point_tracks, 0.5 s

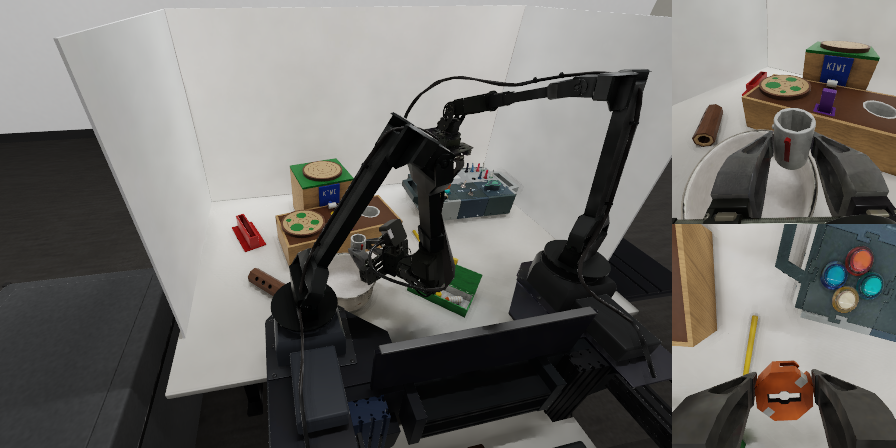R 314 -127 975, -1 80 59, 91 -24 34, 45. L 59 63 817, -68 -27 68, 72 -42 55, 37. Camera 664, 0 -81 -59
0: (449.5, 143.3, 0.904)
1: (432.3, 183.6, 0.964)
2: (449.5, 179.3, 0.986)
10: (398.4, 266.3, 0.735)
11: (367.3, 244.0, 0.833)
12: (351.8, 254.4, 0.802)

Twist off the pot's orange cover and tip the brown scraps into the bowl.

0: (448.7, 144.3, 0.906)
1: (437.8, 183.2, 0.973)
2: (443.1, 181.8, 0.980)
10: (398.7, 265.8, 0.733)
11: (362.4, 246.1, 0.820)
12: (357.2, 250.9, 0.810)
